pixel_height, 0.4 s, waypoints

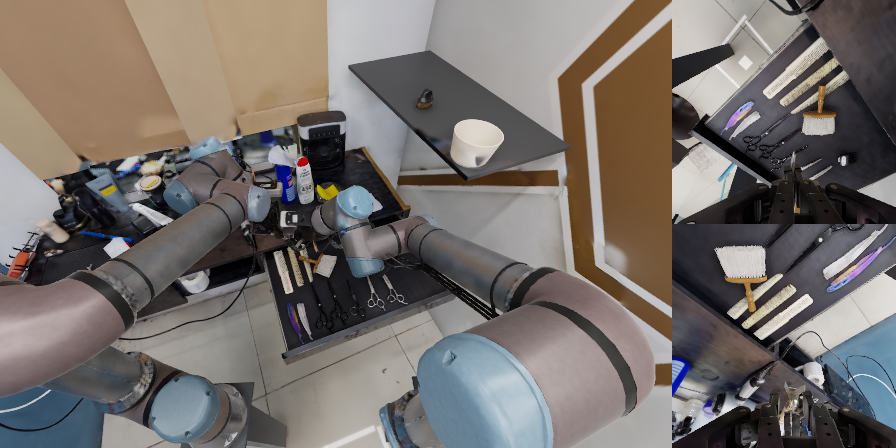R -136 696 502, -60 77 24, -37 0 -93, 26. L -173 693 517, 46 87 -19, 37 0 93, 3. Camera 921, 0 78 63, 100 0 0

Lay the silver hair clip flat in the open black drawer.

R291239226500500500474 L279234229500500500497
